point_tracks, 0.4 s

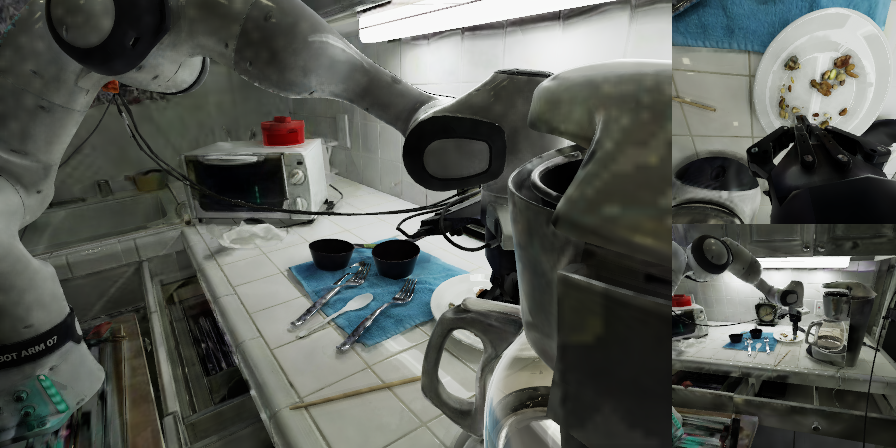R 250 151 552, 13 91 39, 83 -31 46, 7. Camera 374, -7 -93 -36
0: (516.5, 255.8, 0.506)
1: (506.0, 334.5, 0.546)
2: (517.9, 326.0, 0.559)

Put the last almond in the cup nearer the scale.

0: (517.6, 224.0, 0.490)
1: (507.6, 306.5, 0.531)
2: (516.5, 300.7, 0.541)
